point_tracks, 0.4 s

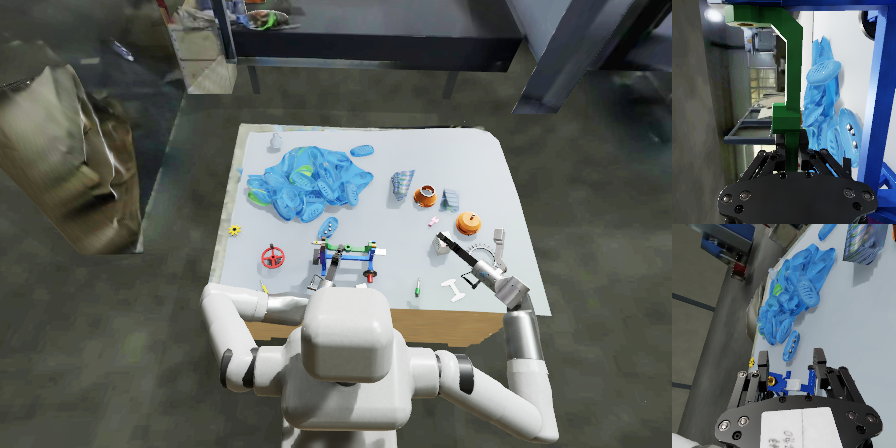R 351 48 1148, -57 -59 57, 51 29 81, 40. L 18 89 1258, 32 -82 47, -1 49 87, 11. Camera 1243, 1 -51 -86
0: (473.5, 262.9, 1.080)
1: (441.6, 236.4, 1.124)
2: (446.4, 241.1, 1.173)
10: (329.8, 279.2, 1.202)
11: (340.9, 250.9, 1.272)
12: (341.0, 247.1, 1.244)

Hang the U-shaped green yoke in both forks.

0: (473.5, 262.9, 1.080)
1: (441.6, 236.4, 1.124)
2: (446.4, 241.1, 1.172)
10: (329.3, 280.2, 1.206)
11: (340.2, 252.1, 1.277)
12: (340.4, 248.6, 1.253)
